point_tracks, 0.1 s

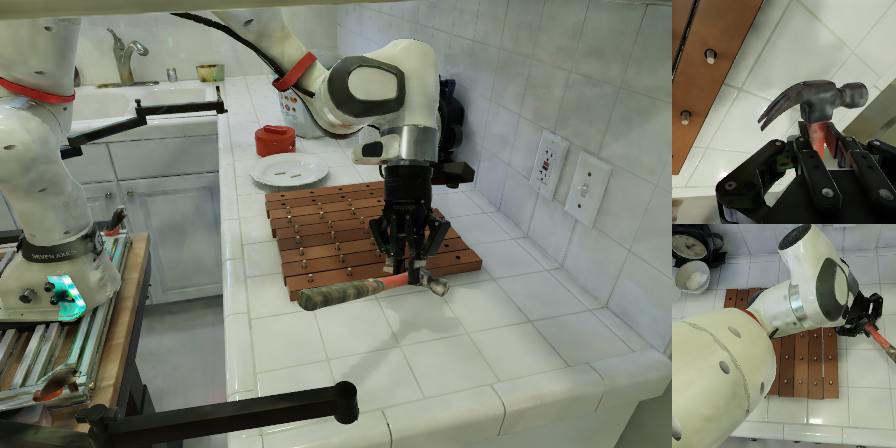R 107 79 669, -2 100 2, 72 3 -70, 24. Camera 500, 0 -86 -52
0: (407.9, 196.8, 0.667)
1: (394.7, 274.0, 0.685)
2: (418.4, 277.1, 0.654)

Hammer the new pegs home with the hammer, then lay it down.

0: (412.0, 206.7, 0.630)
1: (406.3, 286.9, 0.652)
2: (416.3, 289.7, 0.636)
